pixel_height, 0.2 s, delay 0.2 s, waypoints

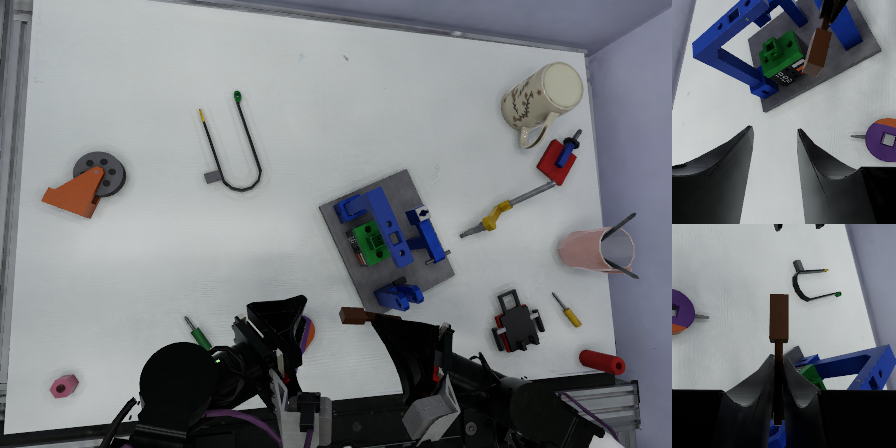R 195 537 -74, -88 27 40, 14 -65 75, 6. L 76 507 -55, 88 33 35, 13 54 -83, 32. Camera 700, 23 97 12, 97 -23 0

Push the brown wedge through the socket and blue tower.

R381329162502495501494 L312332186511524503501
